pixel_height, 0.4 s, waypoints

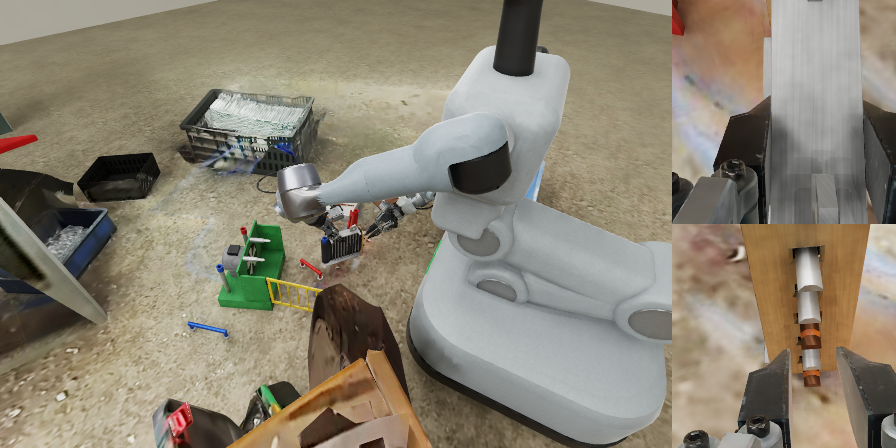R 123 1015 943, -76 57 -30, -37 0 93, 20. L 17 982 899, 52 83 22, 38 0 -93, 29. Camera 1090, 0 71 70, 100 0 0

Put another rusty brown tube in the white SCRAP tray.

R364238064500499500499 L343238108500501499471
